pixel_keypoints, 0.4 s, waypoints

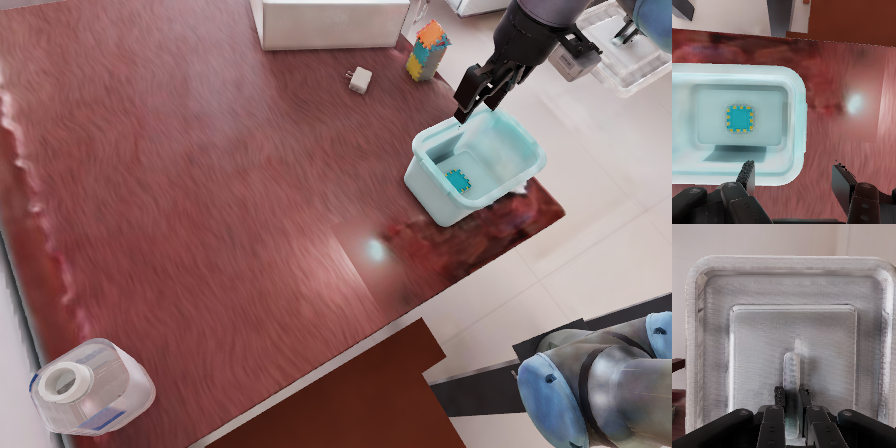R 545 -356 752, -17 43 89, 57 77 -27, 13. L 215 -177 618, -17 45 87, -81 44 -39, 65. Camera 686, 17 -45 -88

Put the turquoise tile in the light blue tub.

R848132500785212498793223502 L666164317596305348638277353
